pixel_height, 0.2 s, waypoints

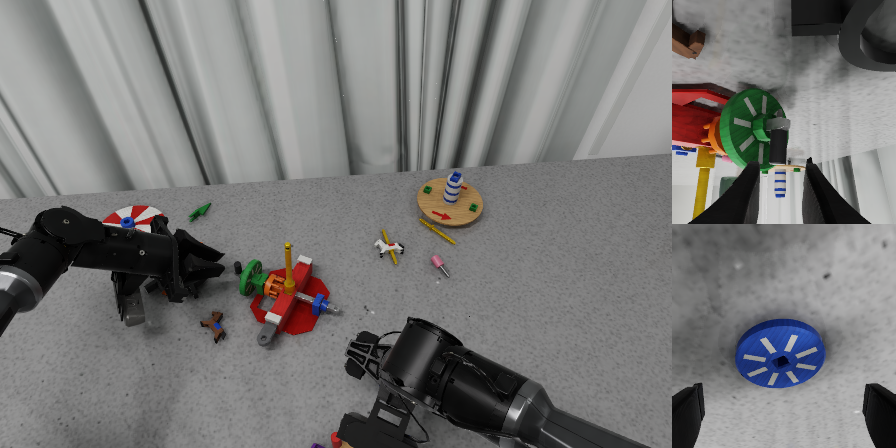R 86 598 265, 9 92 37, -91 -7 41, 84. L -187 579 432, 69 65 33, -40 -4 92, 21. Camera 654, 0 75 66, 100 0 0

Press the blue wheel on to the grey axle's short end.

R400377053499503502499 L212263075500500500499
